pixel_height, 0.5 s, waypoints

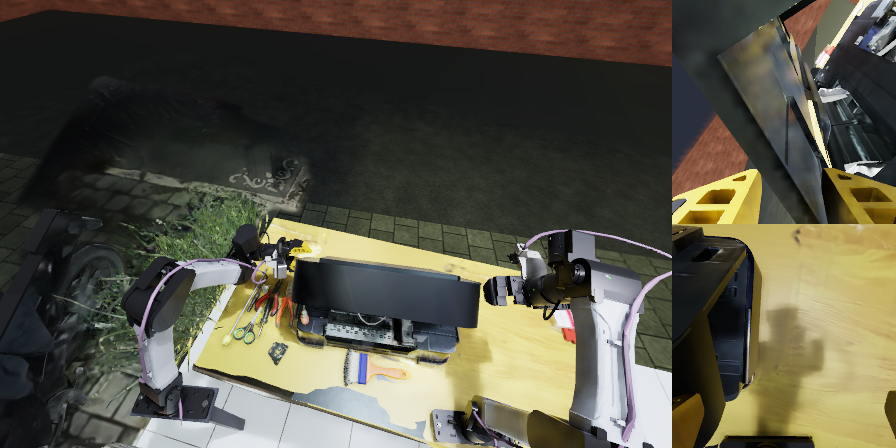R 440 593 296, 3 93 36, 100 -2 -4, 94. L -67 684 459, 99 -1 -11, -5 86 -50, 30. Camera 904, 2 76 65, 100 -3 0

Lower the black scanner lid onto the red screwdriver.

R511283322514502499501 L307267201517508498510
